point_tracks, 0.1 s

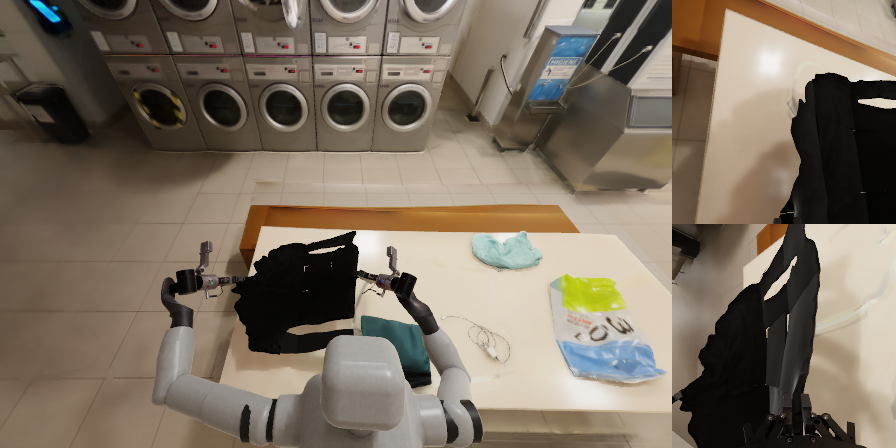R 91 218 1169, -61 -1 79, 67 53 52, 9. L -419 243 1174, 38 15 91, 90 -30 -32, 11. Camera 1289, 0 -67 -74
0: (377.8, 279.8, 1.074)
1: (355.2, 273.5, 1.162)
2: (359.4, 276.4, 1.177)
10: (216.6, 281.8, 1.065)
11: (241.2, 279.7, 1.169)
12: (235.5, 281.4, 1.179)

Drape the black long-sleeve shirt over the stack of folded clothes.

0: (377.7, 279.4, 1.074)
1: (355.7, 273.5, 1.164)
2: (358.6, 275.6, 1.174)
10: (216.1, 281.8, 1.064)
11: (239.6, 280.0, 1.170)
12: (236.0, 281.1, 1.177)
